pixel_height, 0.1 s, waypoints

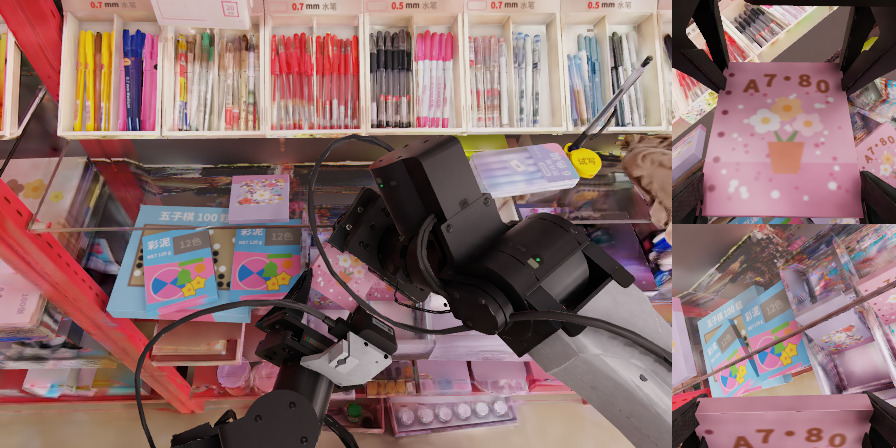R 40 437 284, -34 73 59, 77 58 -27, 74. L 0 464 227, 26 5 96, 79 56 -24, 74. Camera 712, 1 82 58, 100 -1 0

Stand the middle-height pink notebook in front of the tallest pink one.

R367239279502500500493 L332296248500499499497
